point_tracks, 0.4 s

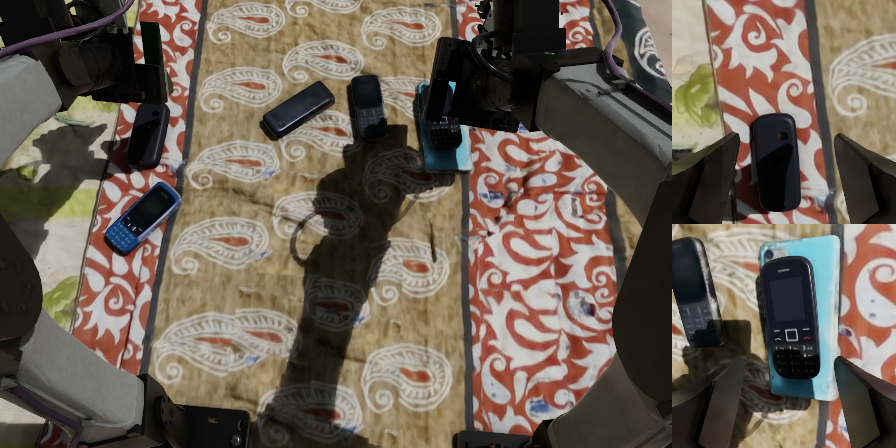R 167 -158 675, -15 -25 96, 98 11 18, 73. L -284 -207 688, 12 -41 90, 99 12 -8, 78. Camera 646, -4 -35 -94
0: (492.5, 116.4, 0.560)
1: (422.4, 108.3, 0.666)
2: (483.4, 118.1, 0.683)
10: (92.5, 95.4, 0.580)
11: (173.0, 84.6, 0.684)
12: (108.7, 78.4, 0.692)

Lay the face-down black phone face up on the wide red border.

0: (514.4, 106.7, 0.543)
1: (420.2, 80.1, 0.613)
2: (467.7, 106.6, 0.667)
10: (123.7, 87.3, 0.567)
11: (211.1, 94.1, 0.669)
12: (150.8, 73.8, 0.685)
